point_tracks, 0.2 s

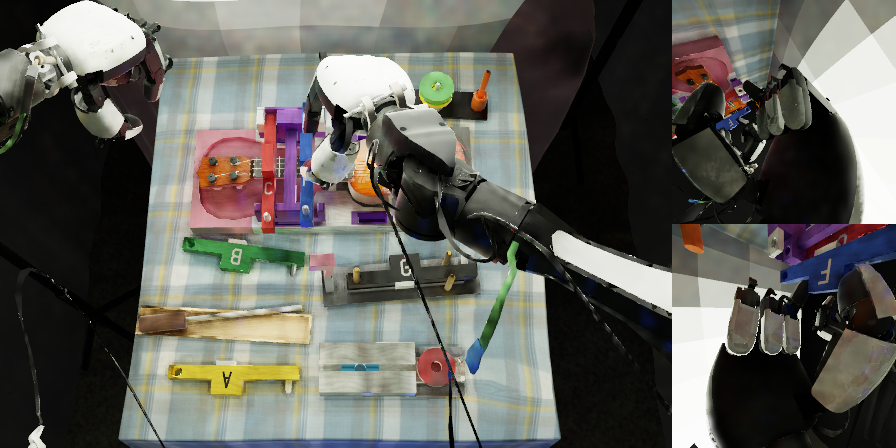R -26 -86 816, -79 28 55, -1 89 -45, 35, tips 41 105 71, 45 48 83, 26 79 3, 39 82 -12, 57 74 -22. L -227 -135 851, 47 49 73, 43 -85 30, 26, tips 23 -99 80, 24 -51 85, 19 -76 14, 35 -76 4, 52 -75 -7. Camera 869, -3 -34 -94
0: (401.9, 108.3, 0.749)
1: (313.2, 126.8, 0.828)
2: (312.2, 168.3, 0.803)
3: (0.041, 0.105, 0.071)
4: (0.045, 0.048, 0.083)
5: (0.026, 0.079, 0.003)
6: (0.039, 0.082, -0.012)
7: (0.057, 0.074, -0.022)
10: (66.2, 39.3, 0.764)
11: (152.1, 93.3, 0.858)
12: (132.5, 124.5, 0.844)
13: (0.023, -0.099, 0.080)
14: (0.024, -0.051, 0.085)
15: (0.019, -0.076, 0.014)
16: (0.035, -0.076, 0.004)
17: (0.052, -0.075, -0.007)

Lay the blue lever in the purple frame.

0: (401.1, 109.1, 0.754)
1: (312.9, 140.5, 0.825)
2: (312.5, 155.4, 0.816)
10: (66.2, 39.3, 0.764)
11: (153.2, 91.4, 0.859)
12: (131.1, 126.6, 0.844)
13: (0.023, -0.098, 0.080)
14: (0.024, -0.052, 0.084)
